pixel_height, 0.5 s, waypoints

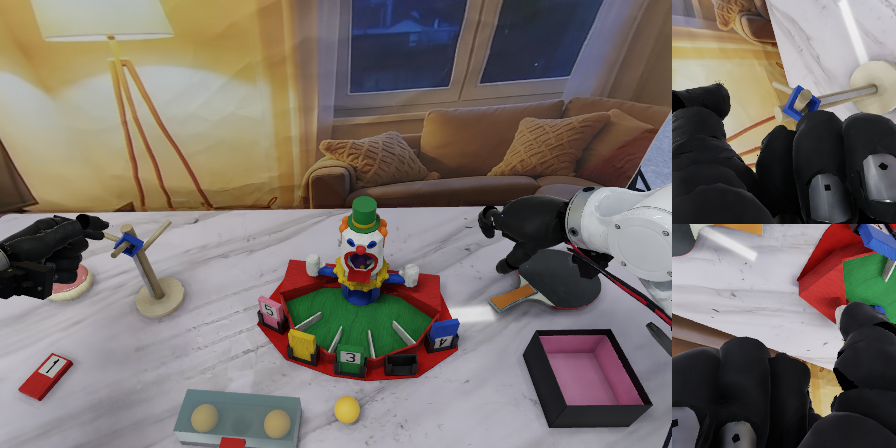R 257 496 455, -19 98 -1, -1 -1 -100, 54, tips -69 -98 192, -57 -167 207, -50 -116 104, -25 -109 113, -14 -106 107. L -360 454 451, 71 19 68, -57 71 41, 45, tips -30 110 212, -14 156 214, -23 116 122, -2 109 119, 11 106 111. Camera 695, -1 69 72, 100 1 0

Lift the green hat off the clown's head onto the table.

R423207256501499498503t500500500i500501500 L099251188477470493499
